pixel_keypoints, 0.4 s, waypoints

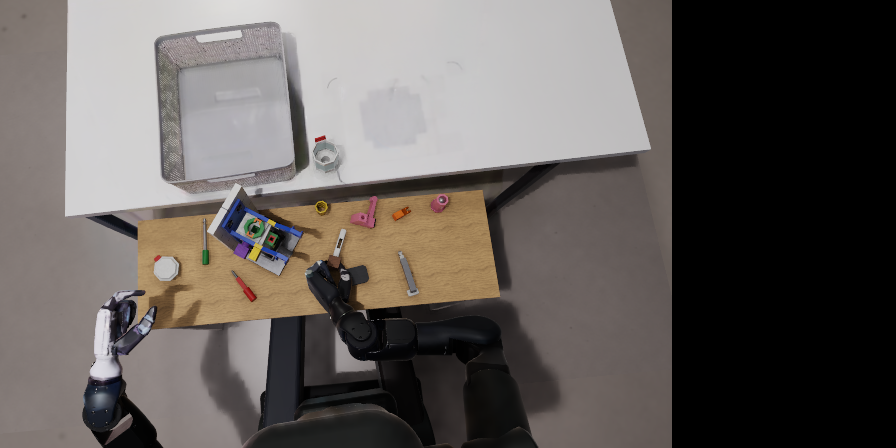R -6 96 1128, 25 -36 90, -97 -15 21, 28, tips -55 89 160, -59 137 172, -48 91 112, -66 101 104, -85 106 97. L -340 140 872, 83 -55 4, -54 -83 -16, 26, tips -5 95 162, -6 148 169, 13 109 112, 26 107 111, 47 108 113. Camera 1061, -1 -22 -97

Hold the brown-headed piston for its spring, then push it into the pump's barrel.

R483583462500558474492556469m500500500 L256671500304598499321633501i500500500
